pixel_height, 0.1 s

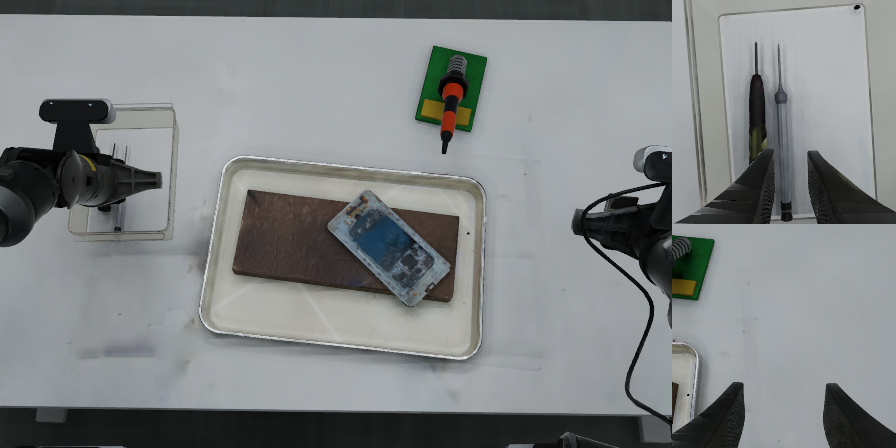R 317 679 272, 9 74 67, 99 0 -14, 43. L -294 831 370, 0 92 39, 100 0 0, 17. Camera 904, 0 94 35, 100 0 0

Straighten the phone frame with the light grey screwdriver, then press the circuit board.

R637207224500500500499 L111181073500500500501
